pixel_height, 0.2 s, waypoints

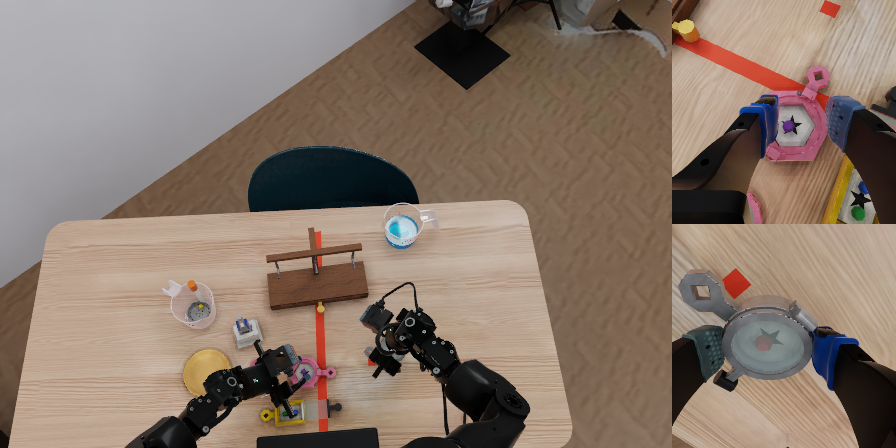R 103 1233 314, -10 99 8, 59 -1 81, 58. L -85 1225 269, 69 62 37, 47 0 -88, 33. Camera 1299, -1 90 44, 100 1 0

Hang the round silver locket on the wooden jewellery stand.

R388344073504515509459 L301370074500500500501
